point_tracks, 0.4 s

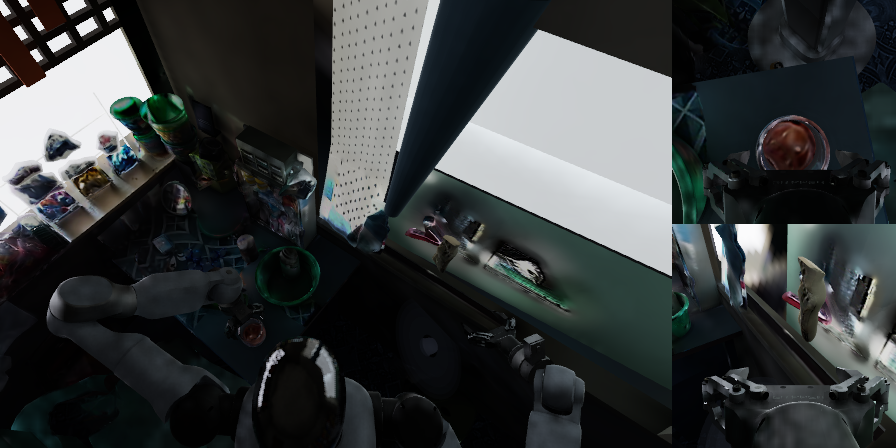R 411 271 1117, -29 -34 89, 94 -29 20, 102. L -291 361 1302, 10 63 77, -73 57 -37, 101. Camera 1375, 2 -53 -85
0: (504.4, 341.5, 1.009)
1: (458.0, 323.4, 1.105)
2: (493.9, 309.5, 1.129)
10: (240.5, 314.0, 1.210)
11: (236.1, 341.9, 1.280)
12: (265.1, 318.0, 1.325)

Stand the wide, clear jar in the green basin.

10: (241.0, 314.6, 1.217)
11: (241.4, 338.2, 1.294)
12: (260.4, 322.4, 1.325)
